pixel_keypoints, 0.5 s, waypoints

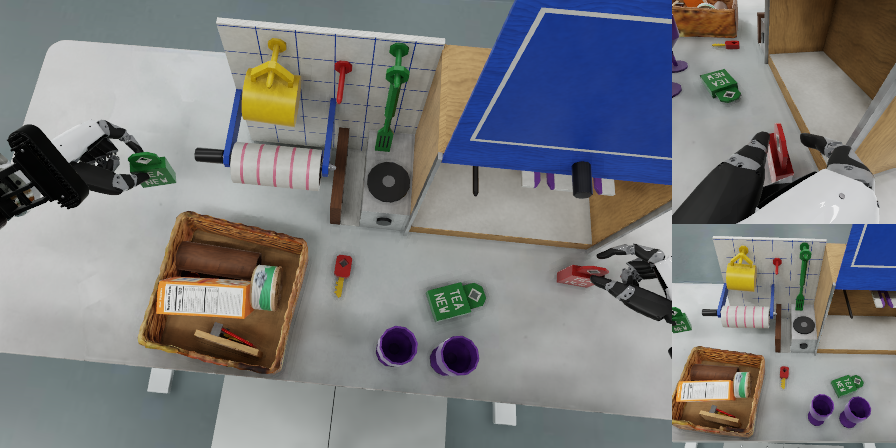R 361 60 703, -85 -27 45, 40 -89 22, 26, tips -3 142 198, -3 172 212, -20 118 166, -41 124 160, -62 131 156. L -252 -74 673, 75 12 65, -15 -93 33, 15, tips 13 123 200, 15 160 215, 27 115 170, 49 119 164, 70 124 158. Camera 757, 1 -32 -95

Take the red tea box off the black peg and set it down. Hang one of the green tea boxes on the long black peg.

R863626382751598406765540393t500500500i500500500m500500500r500500500 L296463443399483418397506429t500500500m500500500
